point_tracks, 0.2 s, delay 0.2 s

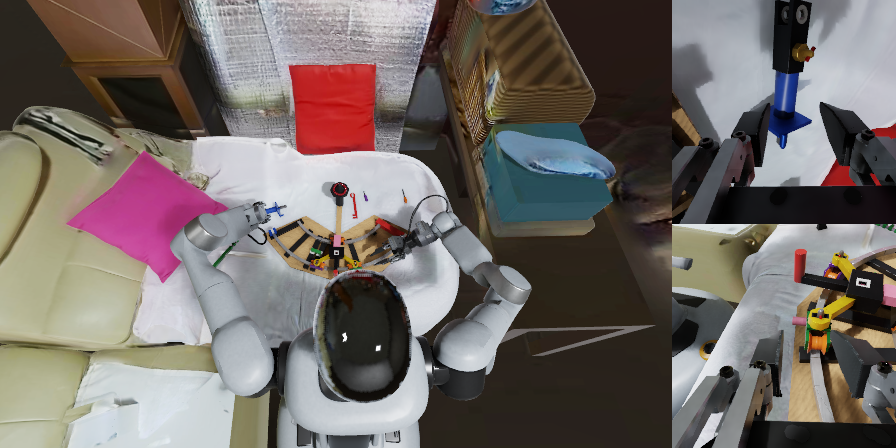R 147 137 1342, -84 46 30, -29 -84 46, 39. L -299 -60 1518, 5 -14 99, -35 -93 -12, 43. Camera 1396, -1 -47 -88
0: (402.2, 246.0, 1.306)
1: (377.0, 266.6, 1.329)
2: (371.7, 252.9, 1.356)
10: (260.0, 213.3, 1.400)
11: (264.5, 203.4, 1.515)
12: (270.0, 217.0, 1.522)

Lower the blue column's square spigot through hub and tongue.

0: (402.2, 246.0, 1.306)
1: (377.1, 266.7, 1.328)
2: (371.7, 252.8, 1.356)
10: (260.6, 215.3, 1.412)
11: (264.4, 204.2, 1.525)
12: (269.0, 218.0, 1.536)
